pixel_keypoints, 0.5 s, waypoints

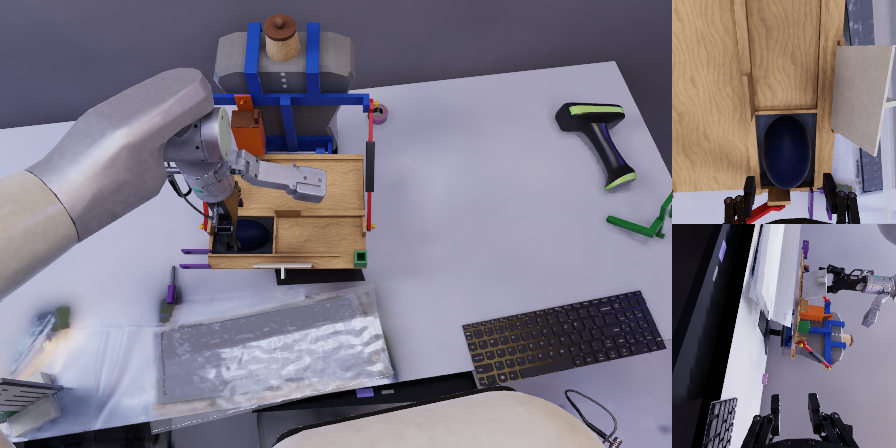R 251 262 724, -74 -60 30, -12 -32 -94, 27. L -163 -3 747, 0 37 93, 1 93 -37, 66. Camera 848, 0 -39 -92

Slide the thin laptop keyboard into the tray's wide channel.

R738861550681766553690764564 L382447501398537499402459502
